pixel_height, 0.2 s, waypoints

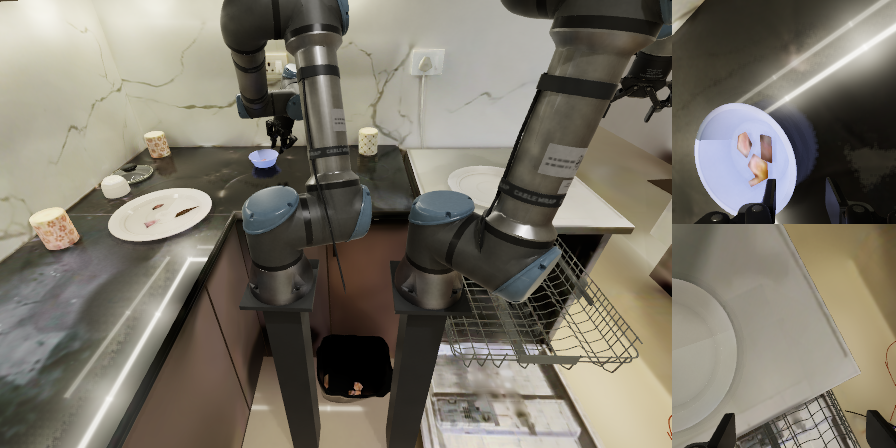R 743 295 867, 10 98 18, 88 0 -48, 88. L -240 498 1225, -33 92 23, 77 40 -51, 38. Camera 581, -1 58 82, 100 3 0

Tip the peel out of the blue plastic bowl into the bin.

R624119286 L276151071503500505501
